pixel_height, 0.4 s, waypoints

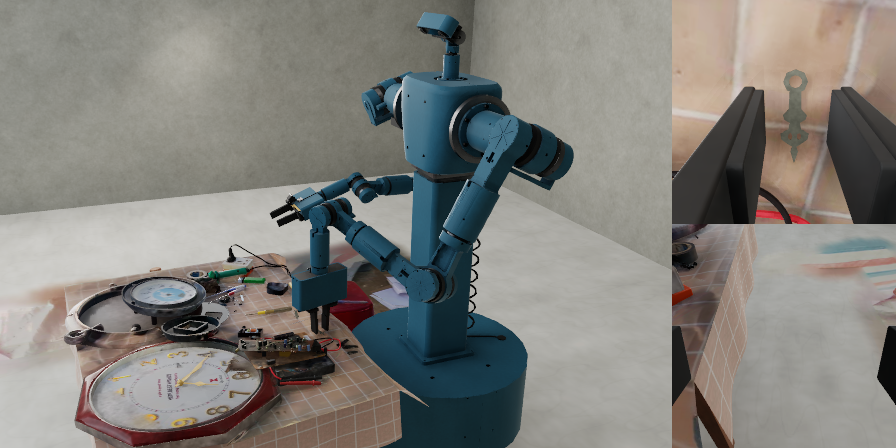R -194 768 2162, -88 35 -33, -36 -1 93, 72. L -41 850 1569, -1 100 1, 83 0 56, 24. Camera 867, 0 34 94, 100 0 0

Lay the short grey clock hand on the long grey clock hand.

R278219097500500500500 L320328012500500500495
